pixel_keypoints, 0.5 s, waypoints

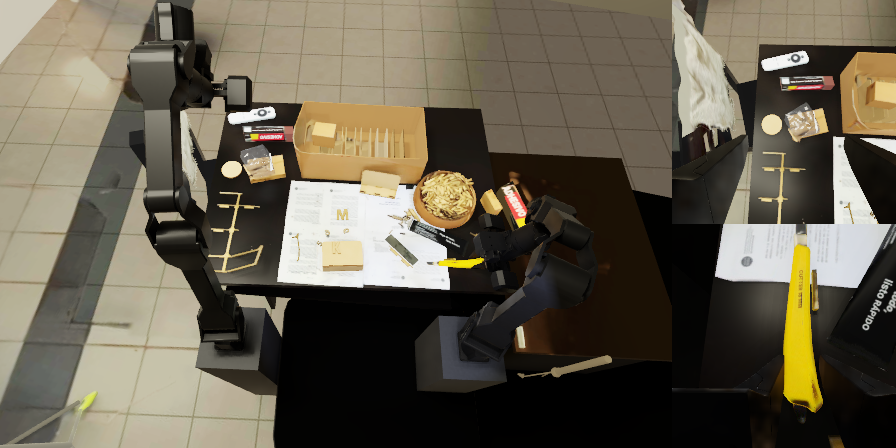R 345 94 988, -47 41 78, -2 -89 45, 20. L -248 -244 799, 0 -10 99, 100 2 0, 67. Camera 934, 1 -46 -89

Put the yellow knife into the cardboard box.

R679528492640564495638547491 L356297500398319500357318500
